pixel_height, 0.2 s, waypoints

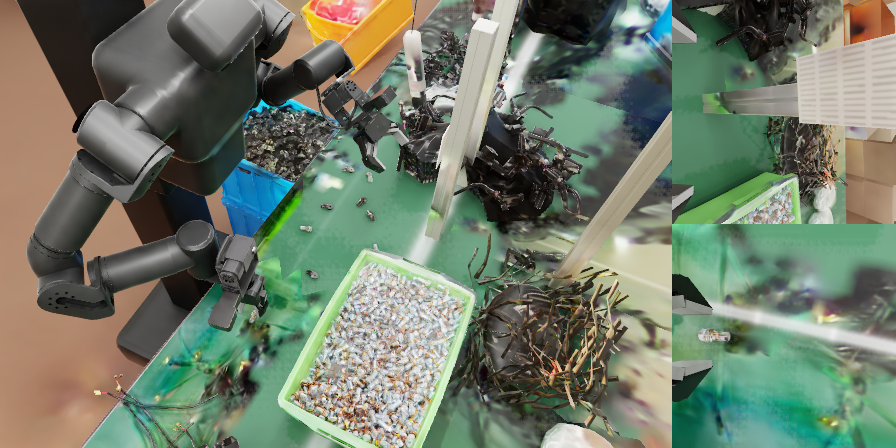R -202 1086 581, 0 100 1, -96 -1 27, 41. L 152 910 889, 67 59 -45, -56 0 -83, 107. Camera 1133, 0 79 61, 100 0 0

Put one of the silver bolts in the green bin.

R252309042500505500496
